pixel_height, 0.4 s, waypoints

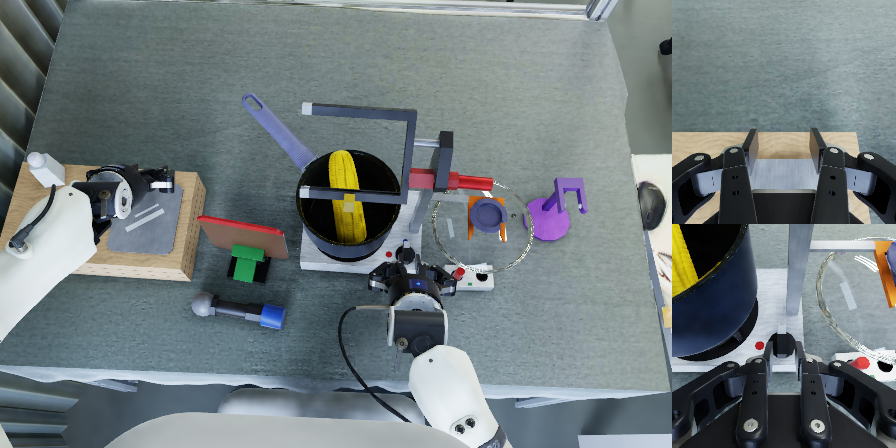R 120 896 273, 6 74 67, 100 -1 -8, 24. L -323 884 434, 4 79 61, 100 1 -7, 49. Camera 988, 0 93 36, 100 0 0

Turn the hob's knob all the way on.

R408260086500500500499 L151172100500500500501
